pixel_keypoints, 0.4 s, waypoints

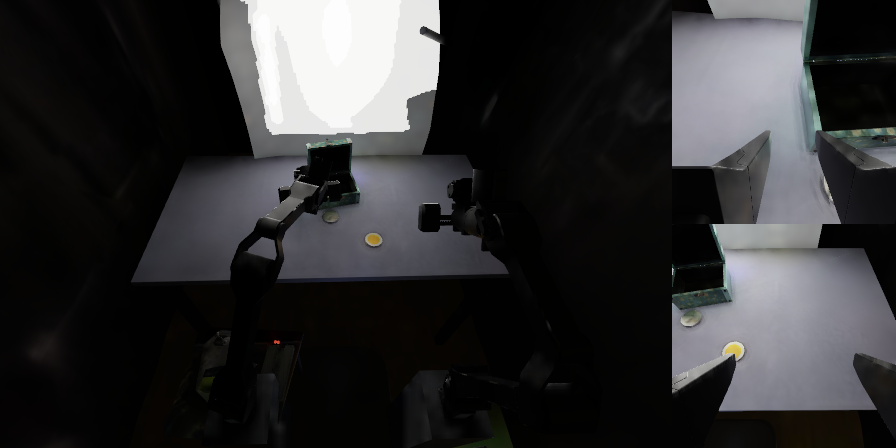R 273 -25 735, -5 -15 99, 100 -1 5, 86. L -90 -100 984, -17 -14 98, 98 -13 15, 33. Camera 804, 2 -64 -76

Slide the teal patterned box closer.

L486453561491449555473453553
